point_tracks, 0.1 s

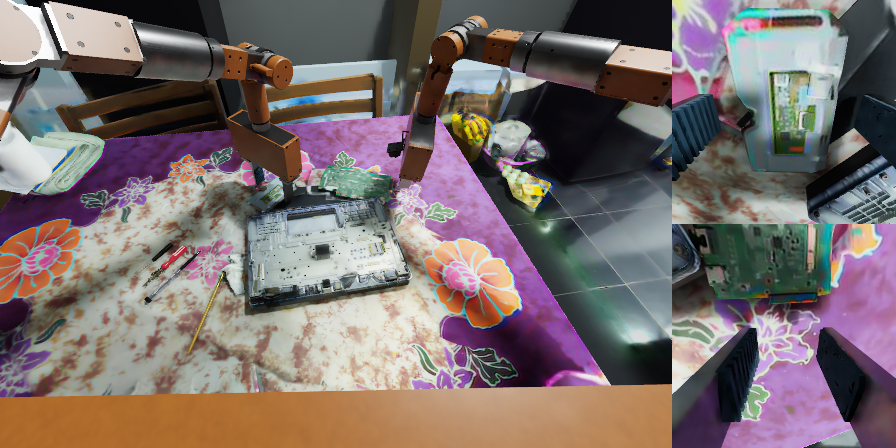R 160 -112 733, -3 54 84, 22 -82 53, 38. L -146 -89 749, 0 63 77, 80 47 -38, 86. Base. Head 0 52. Camera 552, 0 -63 -77
0: (419.1, 134.8, 0.632)
1: (404.7, 184.9, 0.717)
2: (407.3, 166.1, 0.748)
10: (265.0, 143.7, 0.656)
11: (290.4, 196.0, 0.729)
12: (257.7, 176.8, 0.769)
base: (0.000, 0.000, 0.000)
head: (0.000, 0.908)

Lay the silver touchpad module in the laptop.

0: (419.2, 134.8, 0.632)
1: (404.7, 184.8, 0.717)
2: (407.3, 166.1, 0.748)
10: (265.1, 145.6, 0.660)
11: (290.5, 197.4, 0.733)
12: (257.9, 178.2, 0.773)
head: (0.000, 0.906)
